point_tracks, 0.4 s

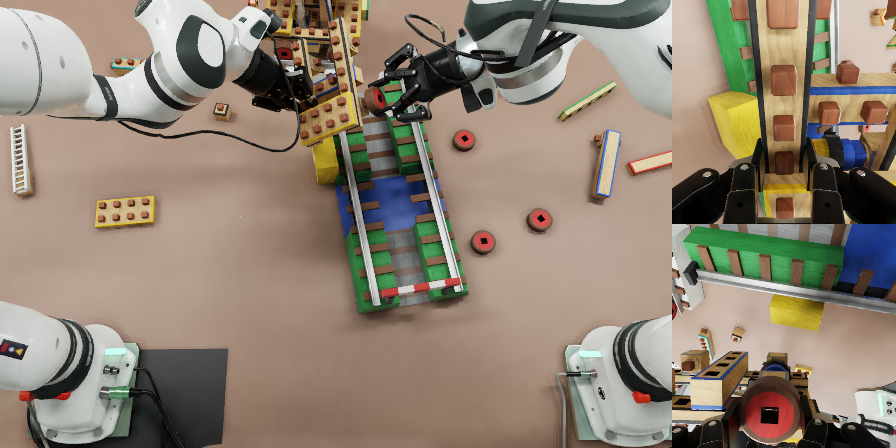R 77 -233 925, -79 22 57, 18 98 -12, 52. L -59 -234 985, 62 28 73, 78 -22 -58, 32. Camera 1035, -1 -35 -94
0: (435.5, 74.4, 0.857)
1: (373.6, 81.5, 0.929)
2: (381.0, 117.8, 0.920)
10: (262.5, 76.3, 0.897)
11: (316.4, 101.8, 0.970)
12: (297.0, 111.0, 1.000)

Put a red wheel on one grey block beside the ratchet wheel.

0: (434.0, 75.7, 0.858)
1: (374.2, 92.7, 0.927)
2: (377.6, 108.8, 0.924)
10: (262.4, 76.5, 0.898)
11: (310.3, 104.7, 0.979)
12: (302.6, 108.4, 0.991)
